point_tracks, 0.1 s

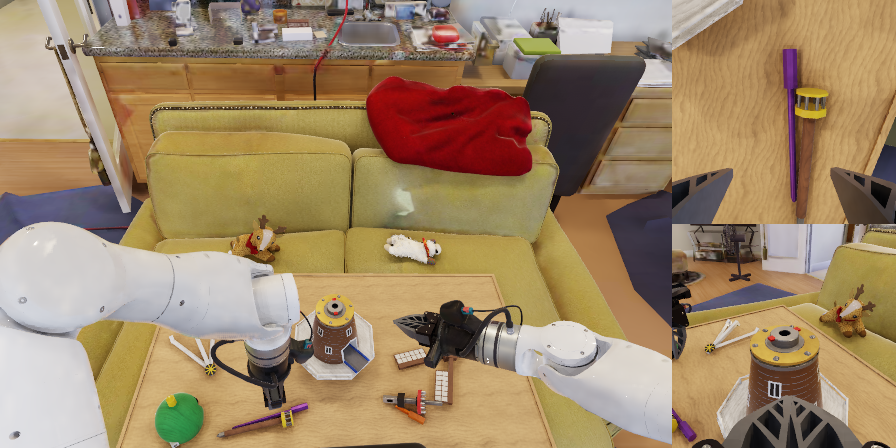R 128 200 869, -83 -7 56, 49 -58 65, 0. L -131 325 877, -7 72 69, 26 68 -68, 55. Camera 979, 2 -74 -68
0: (462.0, 339.4, 0.802)
1: (399.5, 330.0, 0.862)
2: (403.5, 322.5, 0.875)
10: (267.1, 357.8, 0.794)
11: (272.7, 406.9, 0.852)
12: (266.5, 371.4, 0.903)

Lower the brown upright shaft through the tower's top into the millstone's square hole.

0: (462.1, 339.4, 0.802)
1: (399.5, 330.0, 0.863)
2: (403.6, 322.5, 0.876)
10: (274.9, 364.2, 0.804)
11: (278.3, 413.2, 0.860)
12: (272.6, 378.0, 0.912)
